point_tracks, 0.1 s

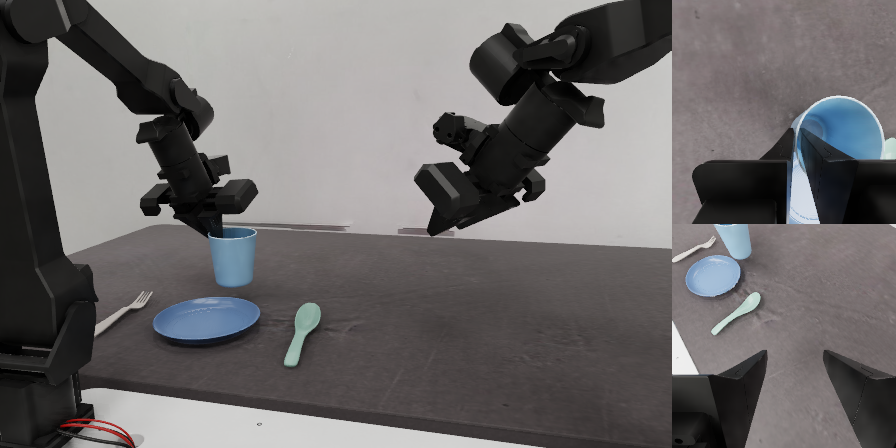R 141 1 575, -41 65 64, 76 -14 63, 52. L -197 18 756, 24 80 55, 92 -1 -38, 4. Camera 289, 0 -98 -21
0: (513.3, 152.1, 0.498)
1: (431.4, 229.0, 0.552)
2: (466.9, 220.6, 0.598)
10: (184.3, 171.6, 0.690)
11: (221.1, 235.2, 0.751)
12: (208.8, 235.2, 0.760)

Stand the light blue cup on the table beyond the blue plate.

0: (513.2, 152.3, 0.498)
1: (431.4, 229.2, 0.552)
2: (466.9, 220.8, 0.598)
10: (199.9, 175.5, 0.736)
11: (231.6, 234.9, 0.800)
12: (221.7, 235.0, 0.807)
